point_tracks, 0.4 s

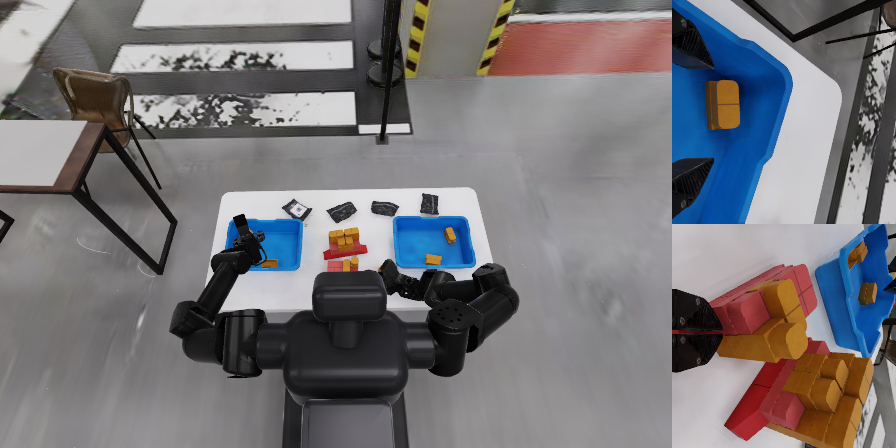R 113 207 1498, -68 -10 73, 56 -72 42, 2. L -365 54 1545, -26 -18 95, 93 -32 19, 77. Camera 1437, -2 -52 -86
0: (387.0, 281.7, 1.410)
1: (362.5, 277.5, 1.493)
2: (365.3, 273.3, 1.502)
10: (249.4, 243.6, 1.431)
11: (259.7, 233.3, 1.555)
12: (237.0, 240.9, 1.536)

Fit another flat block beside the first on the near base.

0: (387.1, 282.3, 1.411)
1: (362.7, 278.3, 1.494)
2: (365.6, 274.1, 1.504)
10: (247.4, 242.6, 1.440)
11: (257.3, 231.8, 1.563)
12: (234.8, 240.2, 1.544)
